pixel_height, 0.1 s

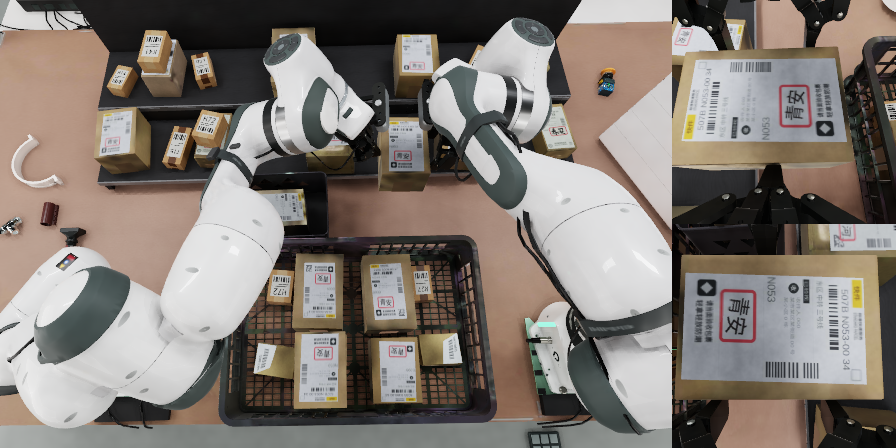R 211 800 467, -23 97 -2, 1 2 100, 79. L 81 793 463, 48 88 -2, -3 0 -100, 0. Camera 1040, -1 94 34, 100 1 0

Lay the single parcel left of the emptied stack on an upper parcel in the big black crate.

R417180253503499504501 L390181267499497488500
